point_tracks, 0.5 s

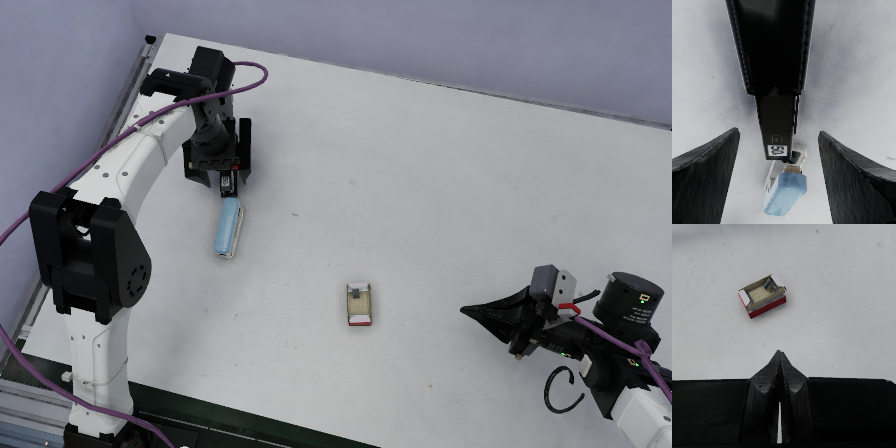R 203 131 646, -90 -30 31, 42 -78 46, 0. L -208 -89 811, -2 20 98, 100 -8 4, 64. Camera 763, 0 -35 -94
0: (556.3, 342.0, 0.608)
1: (469.7, 316.9, 0.641)
2: (473.4, 305.2, 0.650)
10: (208.5, 153.7, 0.693)
11: (247.9, 175.1, 0.812)
12: (203.1, 178.5, 0.809)

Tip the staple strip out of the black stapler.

10: (208.0, 153.4, 0.692)
11: (236.8, 175.4, 0.810)
12: (213.9, 177.1, 0.809)
